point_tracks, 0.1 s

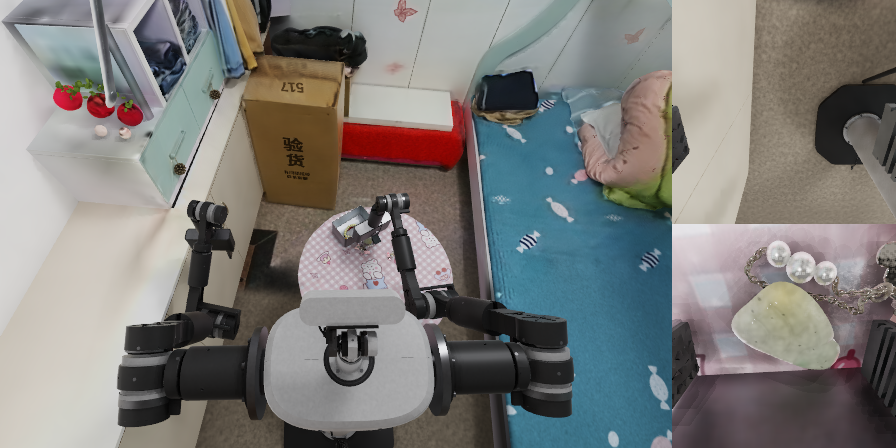R 125 54 1461, -7 42 91, -86 44 -27, 69. L -425 110 1336, -2 54 84, 100 0 2, 80. Camera 1293, 1 -52 -85
0: (372.5, 225.1, 1.353)
1: (377.0, 232.7, 1.474)
2: (358.1, 242.8, 1.449)
10: (209.4, 237.4, 1.236)
11: (232.3, 254.4, 1.337)
12: (204.5, 254.4, 1.336)

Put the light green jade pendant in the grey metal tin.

0: (372.6, 224.8, 1.349)
1: (377.3, 232.4, 1.470)
2: (358.2, 242.5, 1.446)
10: (209.3, 236.7, 1.235)
11: (232.3, 253.8, 1.337)
12: (204.4, 253.8, 1.335)
